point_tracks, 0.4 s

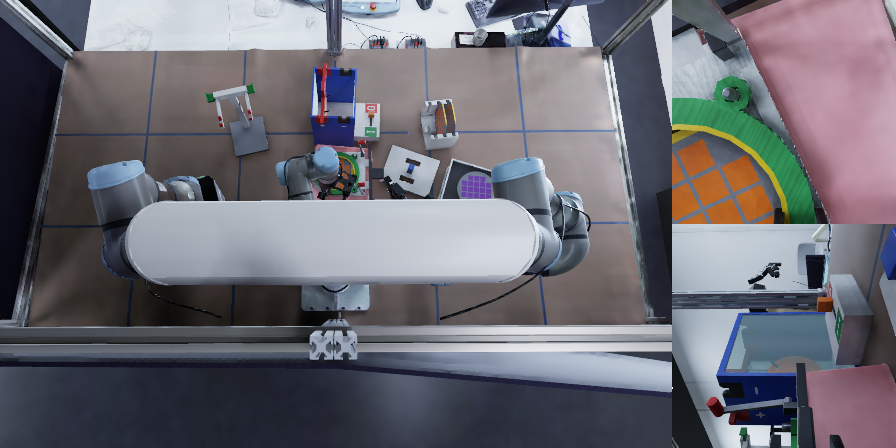R 195 -165 1564, -56 -81 18, 1 21 98, 36. L -28 -130 1542, 1 22 98, -42 89 -19, 22. Camera 1607, -1 -21 -98
0: (405.6, 205.9, 1.543)
1: (387.8, 178.6, 1.537)
2: (386.2, 183.2, 1.592)
10: (327.9, 179.2, 1.425)
11: (326.3, 194.3, 1.538)
12: (331.0, 184.7, 1.547)

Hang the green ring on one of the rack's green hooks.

0: (405.6, 205.9, 1.543)
1: (387.9, 178.6, 1.537)
2: (386.2, 183.1, 1.591)
10: (327.7, 177.9, 1.411)
11: (327.4, 190.7, 1.526)
12: (329.6, 186.1, 1.530)
